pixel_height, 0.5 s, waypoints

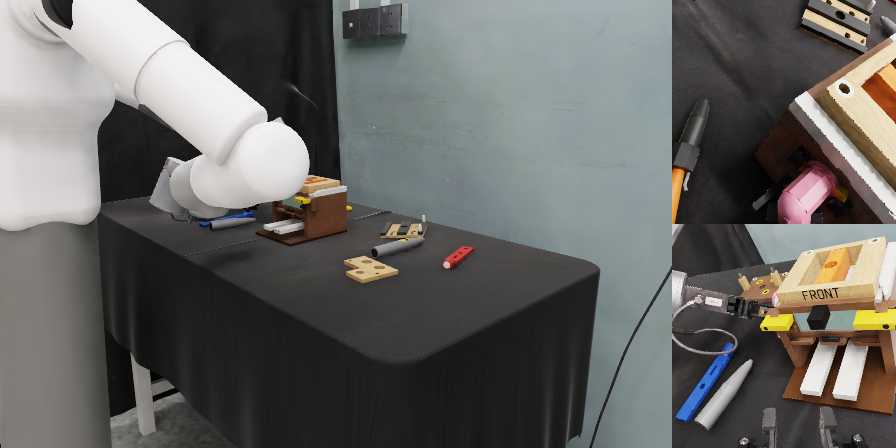R -188 247 1120, 29 28 92, 86 34 -38, 30. L -130 303 1343, 75 63 -21, 3 -35 -94, 20. Camera 360, 0 26 97, 100 1 0

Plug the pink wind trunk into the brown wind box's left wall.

R245199113500500500501 L286202054524499474480
